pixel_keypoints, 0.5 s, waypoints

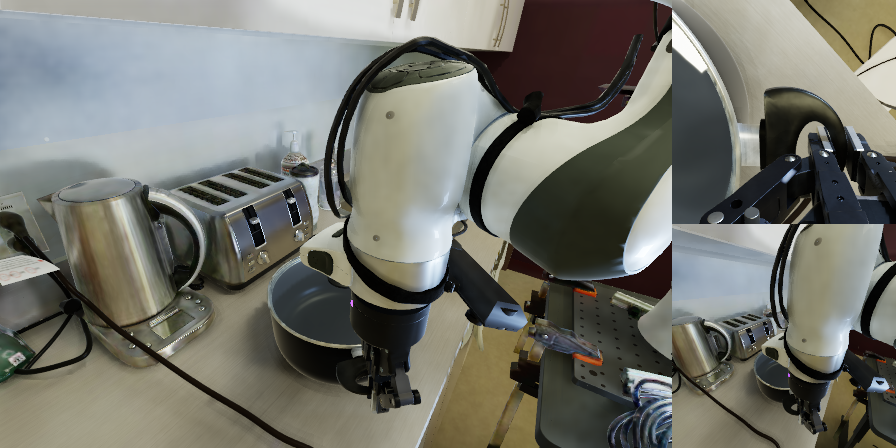R 48 200 378, -2 89 46, 20 46 -87, 13. Camera 450, 3 -89 -46

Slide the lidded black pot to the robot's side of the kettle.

R540656469529759461534783490
